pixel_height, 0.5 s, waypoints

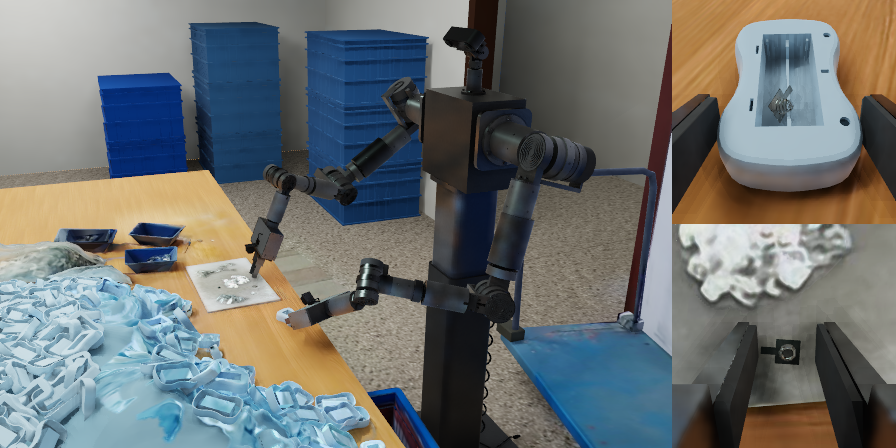R -254 846 1884, -36 92 -13, -34 0 94, 22. L -104 846 1591, -59 51 63, 73 0 68, 51. Camera 867, 0 34 94, 100 0 0

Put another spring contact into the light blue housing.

R254272021501500500478 L297317021500500500485
